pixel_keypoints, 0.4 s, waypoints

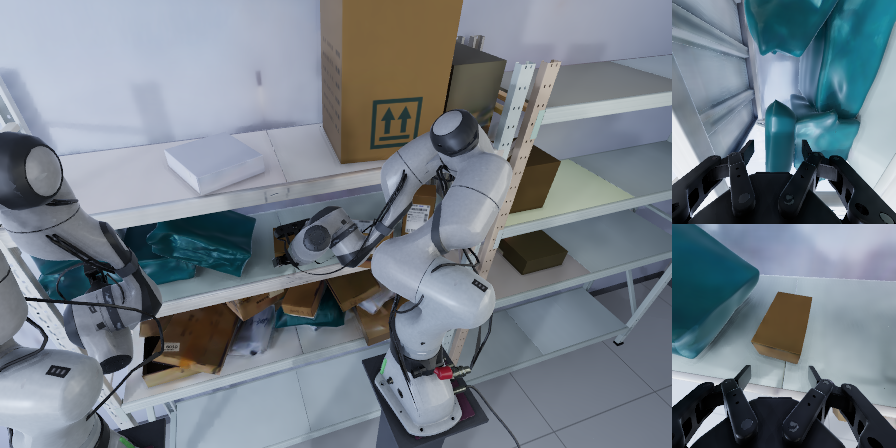R -148 122 1266, -28 24 93, 90 -25 34, 88. L -659 120 1030, -53 -52 67, -1 80 61, 77. Camera 907, 0 -80 -61

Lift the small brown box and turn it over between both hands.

R458540516436557513468543516 L268606500268581498257547503
